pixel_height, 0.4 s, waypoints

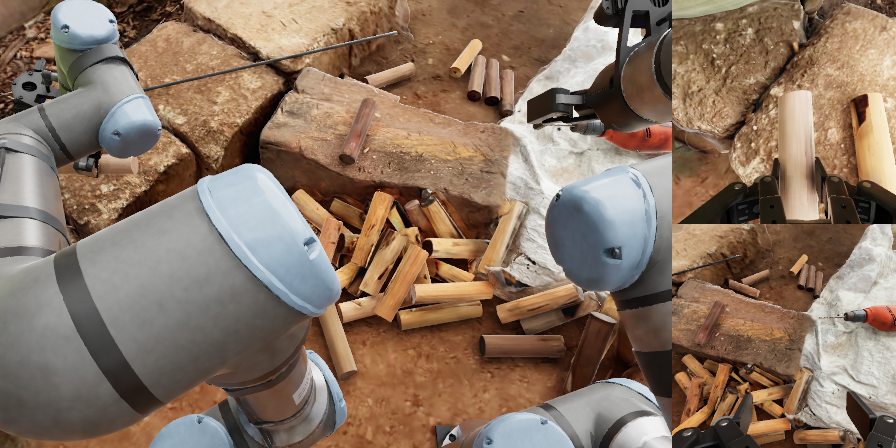R 302 481 415, -1 88 47, 100 1 0, 87. L -415 707 508, -35 94 -1, -1 0 100, 33. Camera 903, 1 88 48, 100 -1 0

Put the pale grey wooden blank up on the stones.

L085170160500500499467
